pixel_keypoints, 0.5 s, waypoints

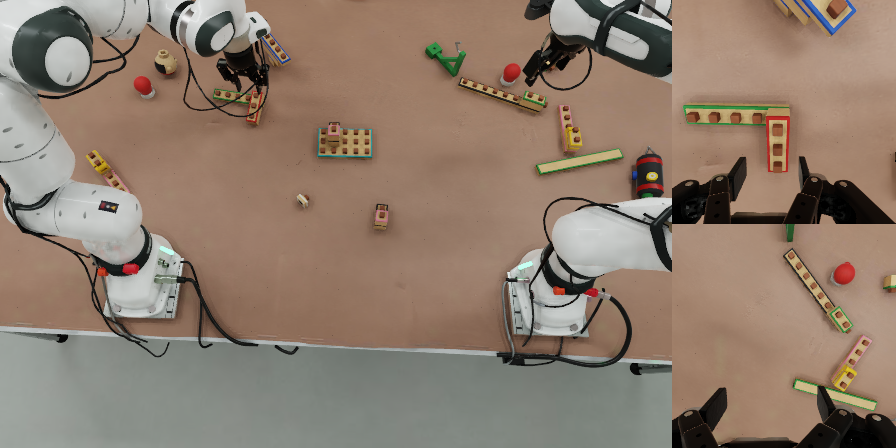R 482 -343 1024, 1 36 93, 87 -46 17, 89. L -246 -382 1246, 1 39 92, 98 16 -8, 56. Camera 1138, -1 -36 -93

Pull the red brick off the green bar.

R731222500686295499725265501 L407252507427300508404294507
